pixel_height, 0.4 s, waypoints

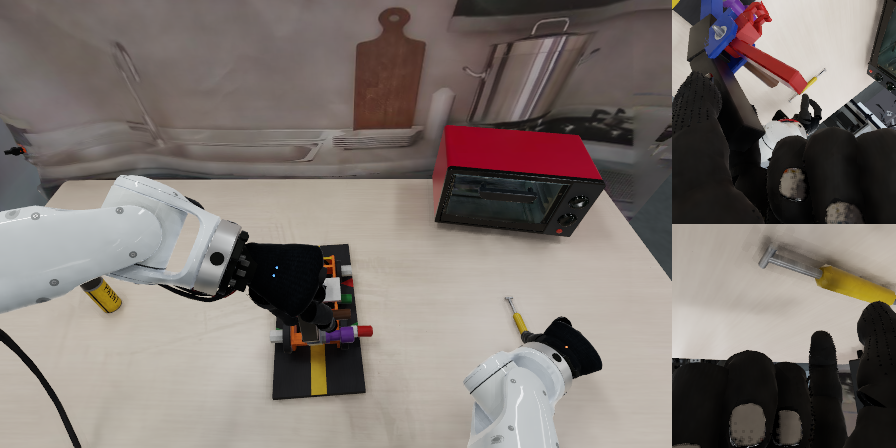R 374 650 312, -5 70 71, -100 0 -7, 24, tips -5 -137 192, 2 -172 187, -4 -127 90, 6 -125 86, 10 -127 69. L -46 445 238, 1 100 4, 100 -2 8, 17, tips -19 145 188, -17 165 179, -11 134 94, -1 132 79, 10 126 67. Camera 699, -1 73 68, 100 2 0

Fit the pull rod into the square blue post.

R532344013501500500503t500500500i500500500m500500500l500500500 L308320254500500500483t500500500i500500500m500500500
